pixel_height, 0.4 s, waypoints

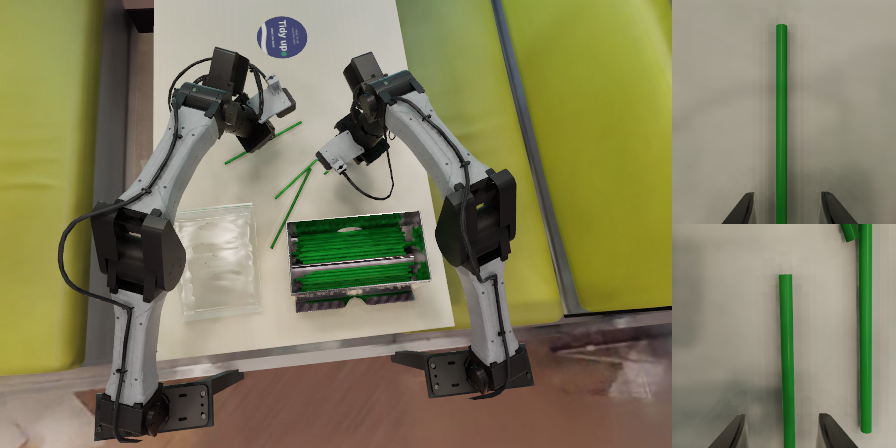R 64 792 385, -28 96 1, -66 -20 72, 26. L -108 782 430, 35 89 30, 56 5 -83, 24. Camera 833, 5 96 28, 100 -5 0

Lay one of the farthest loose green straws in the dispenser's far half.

R347155034501500498501 L269129056502502498501
